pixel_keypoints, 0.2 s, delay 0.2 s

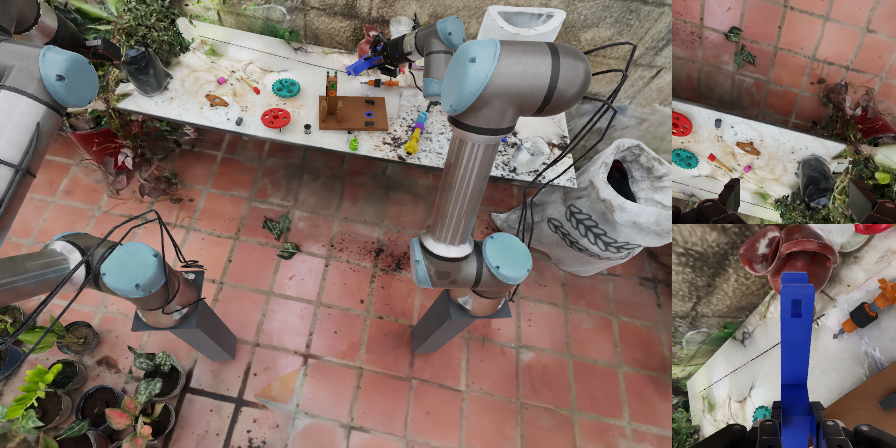R 108 -509 1191, -60 -9 80, 49 75 45, 25. L -511 -340 813, -3 -1 100, -100 5 -3, 88. Camera 944, 2 -50 -87

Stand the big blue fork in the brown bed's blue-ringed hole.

R578275480546278483551281477
